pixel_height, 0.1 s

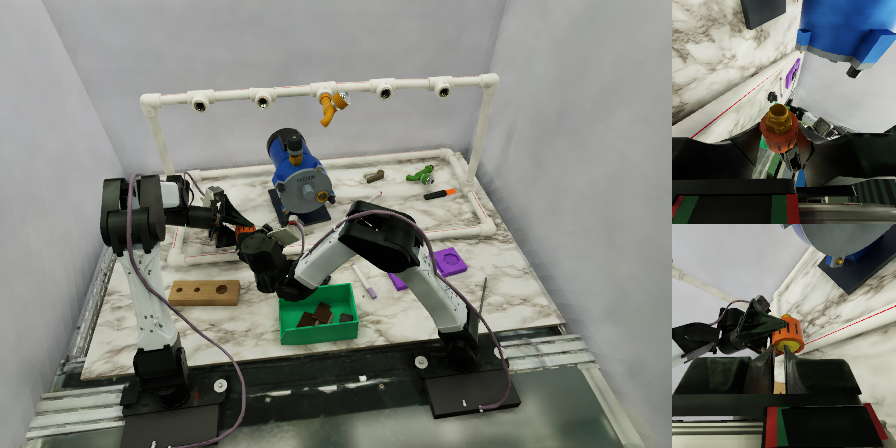R -220 756 731, -28 10 95, 60 80 9, 9. L -235 776 774, 90 37 22, 34 -92 17, 52. Camera 886, 0 70 72, 100 0 0

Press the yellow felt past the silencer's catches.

R251241118499502498499 L246231113498501498459
